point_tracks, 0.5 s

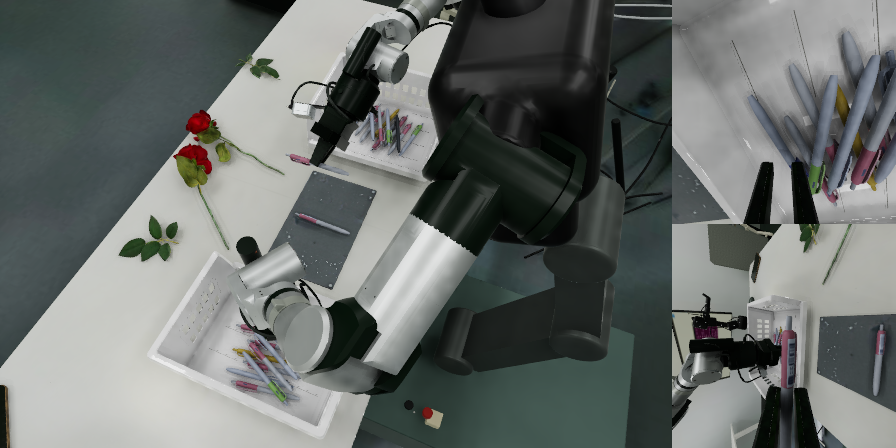R -37 -131 1013, -50 86 12, 23 -1 97, 9. L -108 201 1012, 5 48 88, -67 67 -33, 14. Camera 1007, 0 -55 -84
0: (347.1, 110.3, 0.998)
1: (316.5, 160.4, 0.998)
2: (320.2, 162.0, 1.027)
10: (275.1, 300.7, 0.907)
11: (278.5, 326.4, 1.007)
12: (290.0, 314.3, 1.018)

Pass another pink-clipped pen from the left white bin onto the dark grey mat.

0: (347.2, 110.3, 0.998)
1: (317.2, 160.6, 1.003)
2: (319.7, 161.8, 1.022)
10: (272.6, 314.8, 0.900)
11: (272.8, 343.4, 0.994)
12: (285.1, 332.1, 1.007)
